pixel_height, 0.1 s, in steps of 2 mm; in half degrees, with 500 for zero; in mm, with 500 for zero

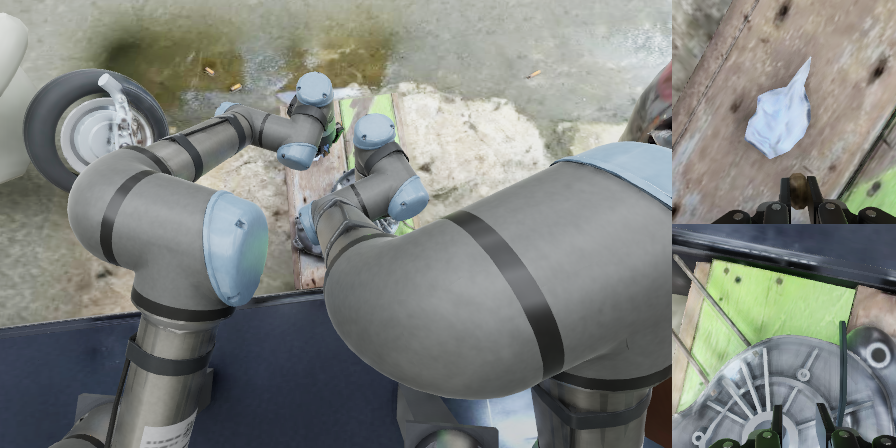R 61 885 139, 4 94 -35, -95 -7 -30, 26. L -68 970 342, 0 100 -8, 78 5 62, 15. Camera 1192, -4 99 13, 100 4 0

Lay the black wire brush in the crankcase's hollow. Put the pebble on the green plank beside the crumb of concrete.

R413210181500500500499 L360146102496503498485
